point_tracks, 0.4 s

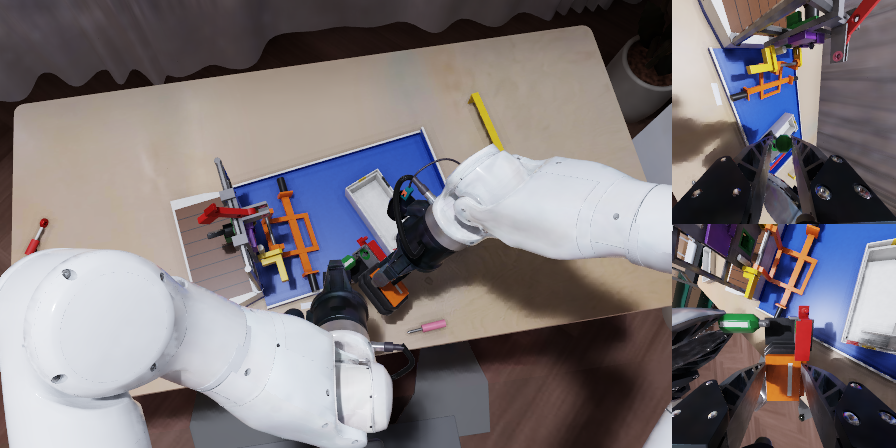R 82 81 885, -49 48 73, 61 -42 68, 41. L 6 73 847, -2 -48 88, -6 -88 -48, 19. Camera 999, 0 -32 -95
0: (435.6, 240.6, 0.797)
1: (377.6, 285.2, 0.864)
2: (398.7, 266.7, 0.906)
10: (342.0, 323.7, 0.742)
11: (339.1, 262.0, 0.838)
12: (340.7, 283.7, 0.857)

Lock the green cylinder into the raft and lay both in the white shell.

0: (436.0, 241.9, 0.799)
1: (385.1, 280.5, 0.878)
2: (392.0, 274.4, 0.892)
10: (341.8, 323.9, 0.742)
11: (339.4, 267.6, 0.843)
12: (340.2, 278.7, 0.852)
